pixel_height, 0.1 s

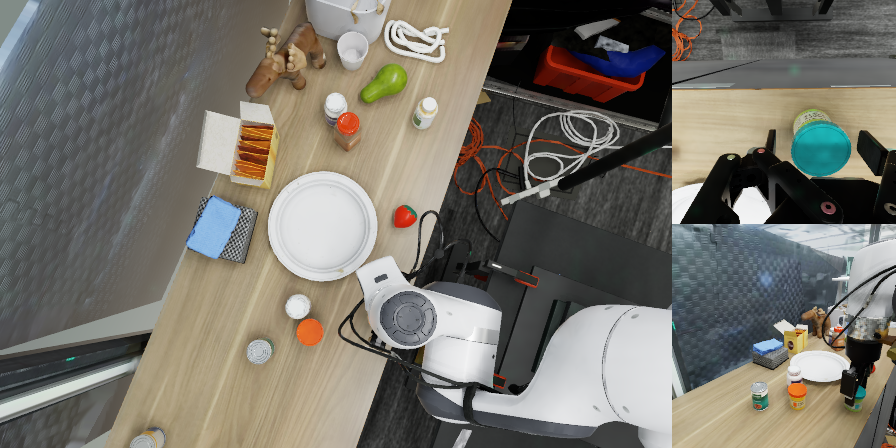R 87 1001 -31, 0 100 0, -38 0 -93, 79. Camera 1040, -1 99 13, 100 1 0

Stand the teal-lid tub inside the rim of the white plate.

R385309040500500500499
